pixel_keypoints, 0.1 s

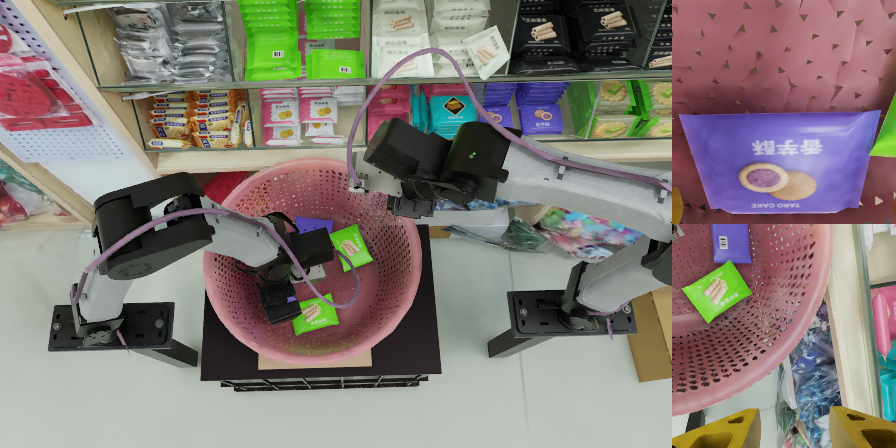R 98 -59 862, -22 0 98, 14 -99 3, 30. L -121 128 1082, -9 40 91, 37 87 -34, 93. Camera 979, -2 -34 -94

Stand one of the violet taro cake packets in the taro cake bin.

R592435500561469500565418500 L441569515449641512429560513
